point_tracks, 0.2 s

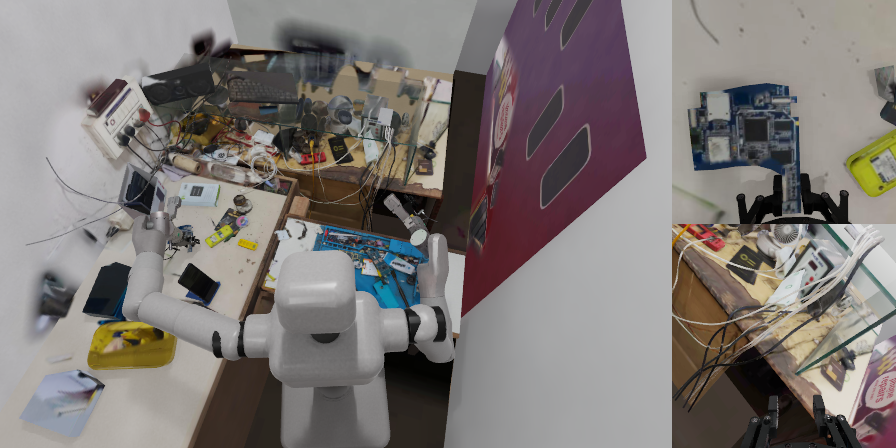R 249 -83 1357, -14 -58 80, 72 -62 -32, 33. L -586 81 1451, -1 29 96, 99 -15 5, 17. Camera 1330, -1 -48 -88
0: (412.7, 220.1, 1.261)
1: (397.2, 206.2, 1.366)
2: (408.2, 197.2, 1.349)
10: (176.7, 236.6, 1.336)
11: (193.9, 243.5, 1.452)
12: (184.4, 244.9, 1.450)

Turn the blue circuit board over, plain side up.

0: (406.8, 218.3, 1.257)
1: (392.0, 203.3, 1.360)
2: (401.8, 193.6, 1.338)
10: (175.6, 233.6, 1.306)
11: (191.5, 240.4, 1.422)
12: (186.3, 240.8, 1.422)
